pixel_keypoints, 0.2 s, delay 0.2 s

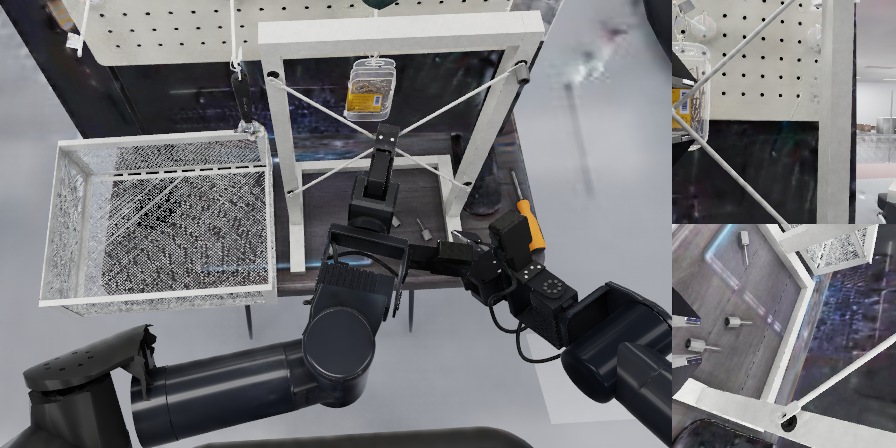R 185 35 912, -49 -40 77, 81 -53 24, 22. L 66 -106 753, 22 -89 41, 0 42 91, 34. Camera 925, 0 -41 -91

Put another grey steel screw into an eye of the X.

R637563532579523530597505528 L532499500550384479550372521
